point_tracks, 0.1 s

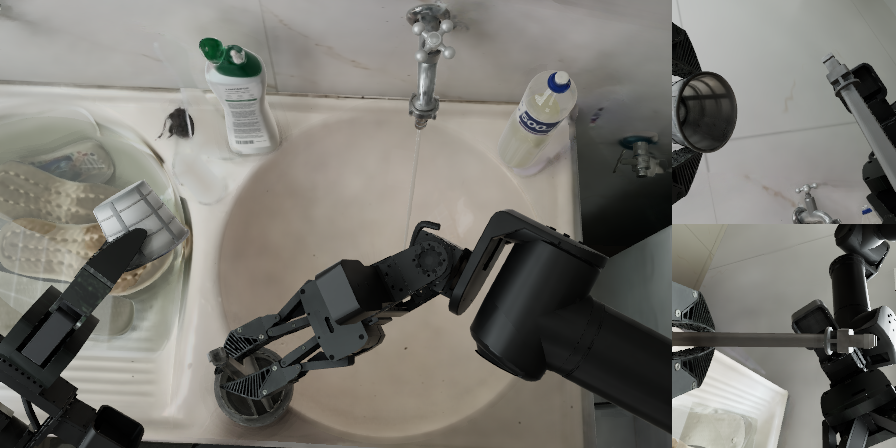R -111 156 768, -84 47 27, -41 -87 26, 13. L -160 -5 629, 66 -73 -19, -3 -28 96, 58. Camera 997, 0 -23 -97
0: (325.7, 324.7, 0.735)
1: (234.3, 390.4, 0.763)
2: (222.5, 361.0, 0.772)
10: (63.0, 319.0, 0.652)
11: (155.8, 206.7, 0.667)
12: (136.1, 232.0, 0.592)

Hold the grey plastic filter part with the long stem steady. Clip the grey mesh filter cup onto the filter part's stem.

0: (325.6, 324.5, 0.735)
1: (232.0, 384.6, 0.765)
2: (224.8, 366.6, 0.770)
10: (63.7, 331.6, 0.634)
11: (156.6, 226.6, 0.623)
12: (151.1, 246.8, 0.589)
